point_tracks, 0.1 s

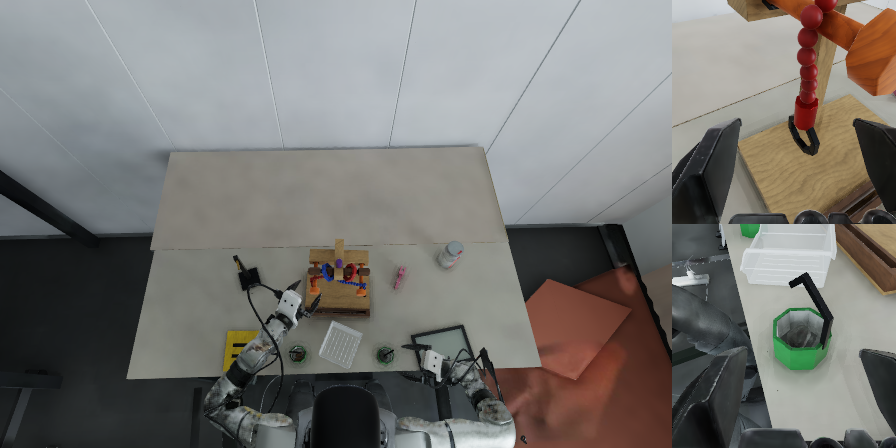R 186 378 991, -89 -5 46, 27 -86 43, 64. L -74 182 988, 50 -60 62, 85 47 -24, 63. Camera 1104, 1 -44 -90
0: (447.7, 370.6, 0.937)
1: (400.1, 375.9, 0.973)
2: (405.9, 345.0, 1.009)
10: (283.5, 323.5, 0.913)
11: (322.0, 297.8, 0.978)
12: (297.0, 282.4, 0.997)

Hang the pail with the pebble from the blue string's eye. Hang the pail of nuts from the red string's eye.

0: (447.6, 370.6, 0.937)
1: (400.0, 376.0, 0.973)
2: (405.9, 344.9, 1.009)
10: (276.4, 333.5, 0.902)
11: (317.3, 308.3, 0.962)
12: (292.7, 291.4, 0.985)
